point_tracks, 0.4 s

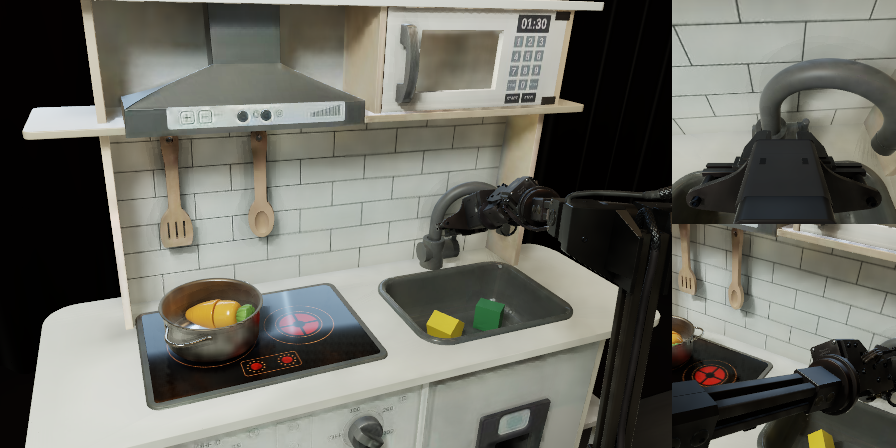R 183 6 840, -27 17 95, 95 -9 29, 20. Camera 466, 3 -92 -39
0: (502.5, 212.3, 0.727)
1: (446.3, 229.0, 0.834)
2: (470.1, 226.7, 0.846)

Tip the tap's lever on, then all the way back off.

0: (504.4, 213.3, 0.742)
1: (449.6, 228.0, 0.851)
2: (472.8, 225.8, 0.862)
